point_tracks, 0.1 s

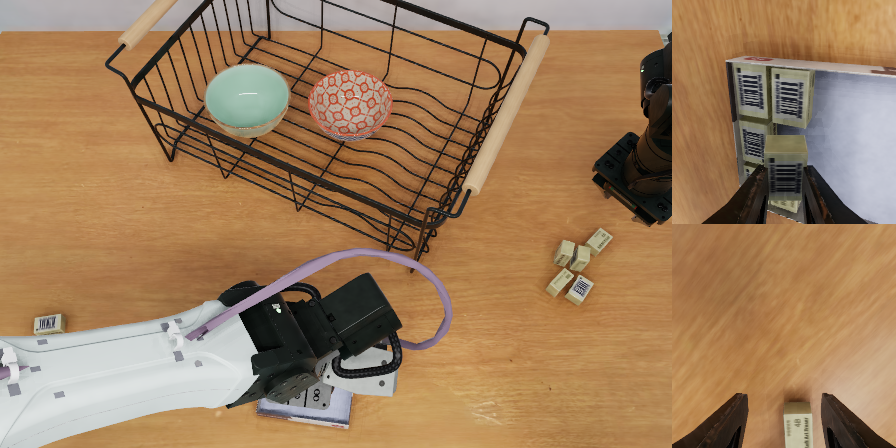R 375 -28 780, 16 33 93, 64 68 -35, 40. L -27 145 692, 7 16 98, -12 98 -15, 19. Camera 721, 0 -49 -87
0: (655.8, 163.4, 0.668)
1: (606.4, 187.5, 0.791)
2: (644.1, 218.4, 0.769)
10: (298.7, 356.3, 0.574)
11: (310.1, 367.6, 0.689)
12: (314.4, 333.0, 0.695)

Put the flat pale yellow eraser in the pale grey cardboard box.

0: (655.1, 167.9, 0.663)
1: (592.1, 201.1, 0.781)
2: (631.0, 231.8, 0.762)
10: (298.7, 356.2, 0.574)
11: (310.4, 364.3, 0.690)
12: (314.0, 336.3, 0.695)
